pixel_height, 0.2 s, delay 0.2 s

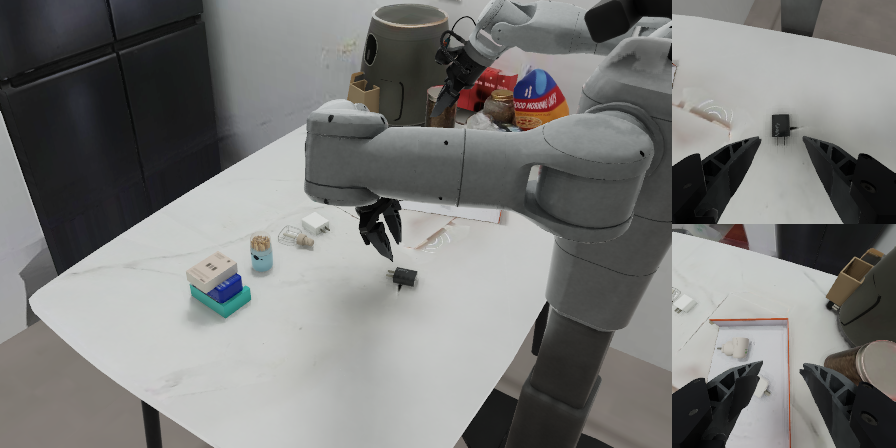R 248 651 1354, -48 87 15, 29 0 96, 52. L 112 736 928, 40 91 -14, -35 1 -94, 54. Camera 817, 0 59 81, 100 0 0

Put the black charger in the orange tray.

R438109166500500500501 L394251072500500500501
